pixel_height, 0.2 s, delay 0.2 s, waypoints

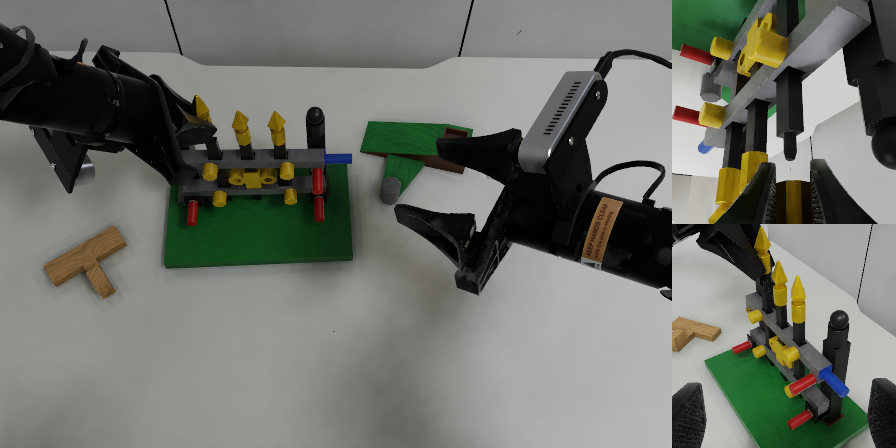R 82 465 287, -83 29 48, 50 0 86, 69. L -140 515 381, 53 77 37, -55 -2 83, 13. Camera 700, 0 89 47, 100 0 0

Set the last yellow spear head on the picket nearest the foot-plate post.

R432181235501500499501 L201132177501501499487
